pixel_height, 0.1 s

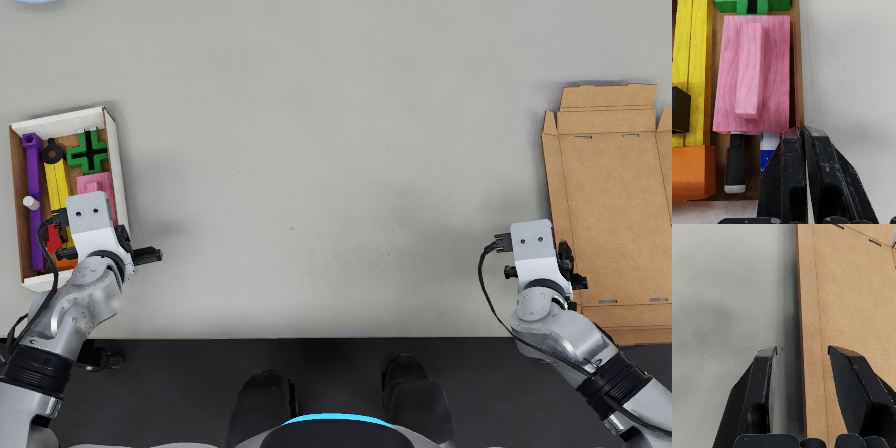R 280 885 229, 30 64 71, 90 -44 2, 30. L -289 889 253, -12 76 64, 98 -2 21, 2. Camera 938, 0 96 28, 100 0 0

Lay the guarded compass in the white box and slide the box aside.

R550248047500500494491 L113233048499499502498
